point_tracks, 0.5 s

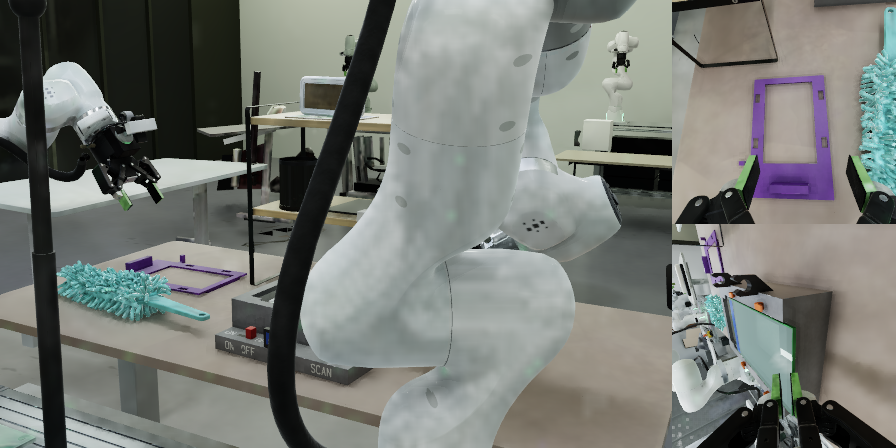R 102 127 1128, -73 46 50, 49 87 -7, 13. L -396 -39 1549, 54 83 -11, -48 20 -85, 87. Camera 458, 0 -98 -22
0: (469.3, 273.8, 1.068)
1: (398.4, 298.3, 1.129)
2: (409.3, 317.3, 1.127)
10: (115.7, 157.4, 1.563)
11: (126.5, 209.7, 1.504)
12: (162.5, 200.8, 1.595)

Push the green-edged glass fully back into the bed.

0: (462.0, 271.5, 1.075)
1: (392.1, 296.1, 1.136)
2: (403.2, 315.3, 1.134)
10: (104.4, 160.5, 1.601)
11: (114.6, 211.3, 1.541)
12: (150.5, 202.6, 1.632)
